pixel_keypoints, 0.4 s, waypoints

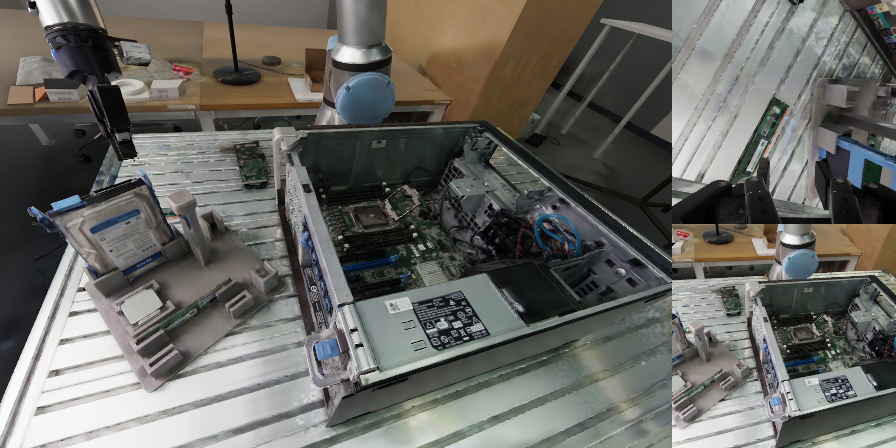R -356 -121 468, 18 93 31, 70 10 -71, 40. Camera 415, 12 -68 -72

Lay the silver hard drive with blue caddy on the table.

R216209282253358343296348428
